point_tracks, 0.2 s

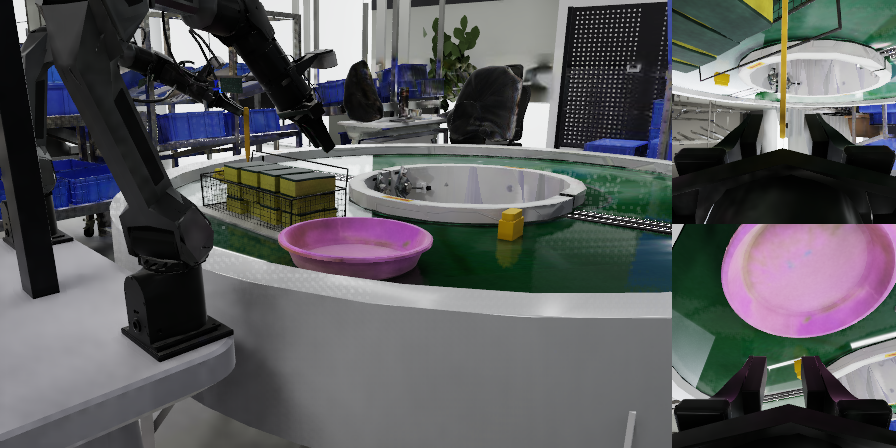R -23 -131 914, 52 73 45, -39 -27 88, 27. L -237 -276 1414, 87 47 13, -2 -23 97, 35. Camera 327, 0 -97 -25
0: (278.8, 77.3, 0.861)
1: (326.8, 143.4, 0.894)
2: (316.0, 139.3, 0.935)
10: (194.8, 86.3, 1.398)
11: (240.8, 110.5, 1.441)
12: (237.7, 111.4, 1.387)

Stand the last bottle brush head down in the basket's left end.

0: (278.8, 77.3, 0.861)
1: (326.8, 143.4, 0.894)
2: (315.9, 139.3, 0.935)
10: (185.3, 81.1, 1.398)
11: (230.9, 106.5, 1.444)
12: (227.4, 108.0, 1.389)
